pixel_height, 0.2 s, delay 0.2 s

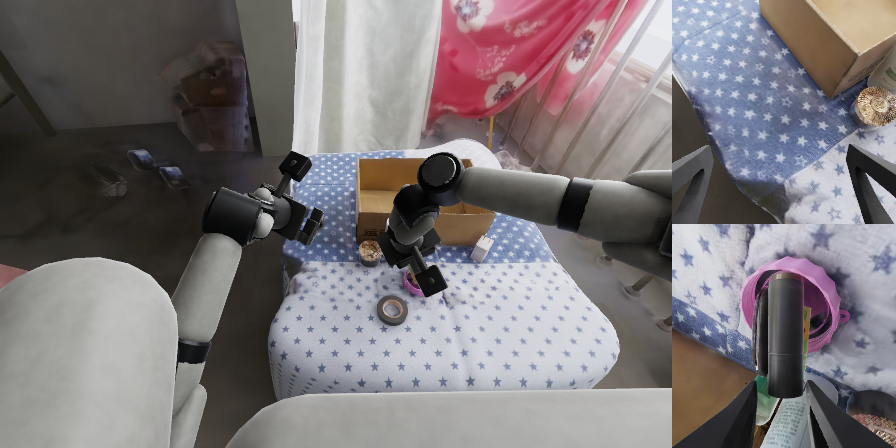R 161 531 431, 31 90 29, -89 39 -25, 30. L -65 462 479, 40 67 62, 83 2 -56, 89. Base. Camera 597, 0 71 70, 100 -1 0

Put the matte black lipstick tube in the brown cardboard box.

R413257066500500500494 L302216135 B500500500
